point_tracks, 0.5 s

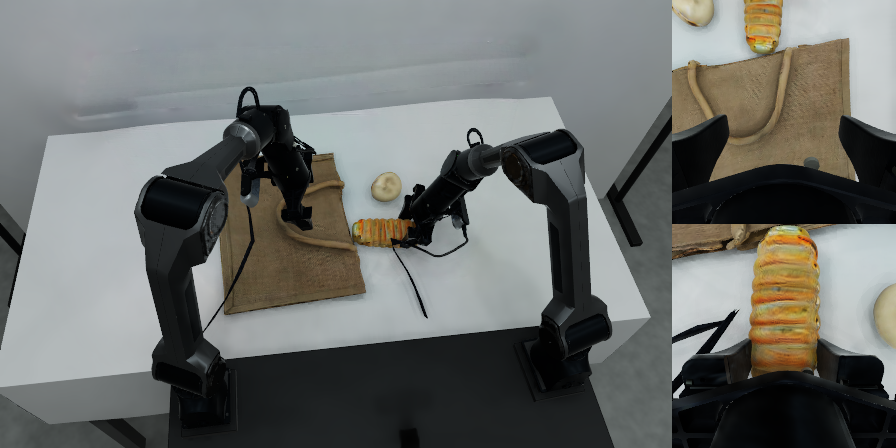R 152 16 1243, -40 52 75, -1 -82 57, 58. L -58 -43 1082, 24 52 82, 1 84 -54, 100. Camera 1070, 0 -55 -83
0: (434.9, 201.0, 1.153)
1: (407.0, 246.3, 1.221)
2: (404.3, 216.7, 1.265)
10: (285.7, 163.1, 0.983)
11: (305.2, 228.0, 1.049)
12: (306.1, 176.2, 1.114)

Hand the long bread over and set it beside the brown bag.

0: (437.8, 188.7, 1.117)
1: (408.9, 231.0, 1.193)
2: (406.9, 211.4, 1.222)
10: (285.7, 163.0, 0.983)
11: (305.2, 228.0, 1.049)
12: (306.1, 176.3, 1.114)
